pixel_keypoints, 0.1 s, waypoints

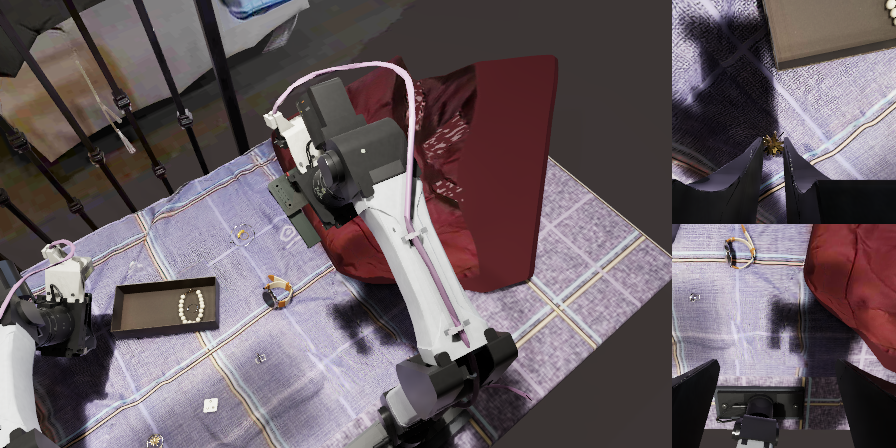R -9 -6 739, -27 15 95, 79 -53 31, 87. L -434 202 863, 6 10 99, 100 5 -7, 15. Camera 958, 0 -52 -86

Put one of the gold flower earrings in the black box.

R519471500 L240623547281616543265617539
